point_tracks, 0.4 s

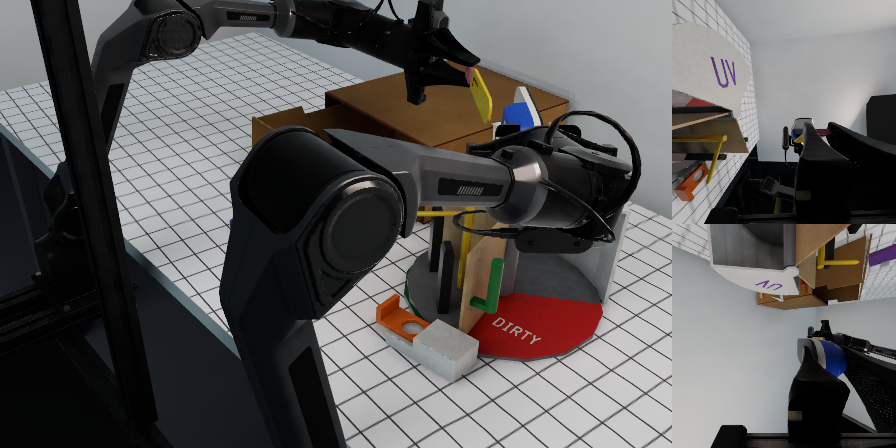R 205 -89 768, 2 -30 95, -100 -2 2, 34. L 169 -200 912, 75 43 -50, 4 -78 -62, 20. Camera 626, 0 -85 -53
0: (553.8, 167.5, 0.654)
1: (548.3, 142.8, 0.768)
2: (498.8, 142.1, 0.769)
10: (393.4, 41.8, 0.972)
11: (468.9, 55.8, 0.900)
12: (464.2, 83.8, 0.924)

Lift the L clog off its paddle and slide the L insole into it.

0: (553.8, 167.5, 0.654)
1: (532.7, 142.6, 0.768)
2: (514.3, 142.4, 0.768)
10: (407.2, 41.3, 0.969)
11: (483.0, 60.7, 0.901)
12: (480.6, 75.1, 0.914)
